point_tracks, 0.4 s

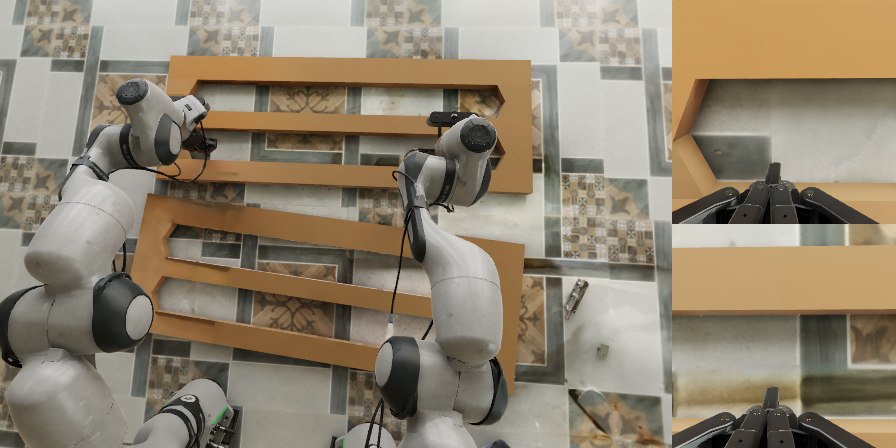R 296 -193 980, 7 -7 99, 100 6 -7, 0. L -401 -223 1031, 6 14 99, 100 6 -7, 0. Camera 1003, -6 -12 -99
0: (446.6, 153.1, 0.861)
1: (432.6, 158.7, 0.981)
2: (439.5, 159.0, 0.980)
10: (187.7, 136.7, 0.913)
11: (210.2, 152.4, 1.031)
12: (204.0, 152.1, 1.032)

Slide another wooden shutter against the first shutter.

0: (445.5, 160.1, 0.874)
1: (432.0, 164.0, 0.994)
2: (438.9, 164.4, 0.993)
10: (188.9, 143.4, 0.925)
11: (211.3, 157.3, 1.043)
12: (205.0, 157.0, 1.045)
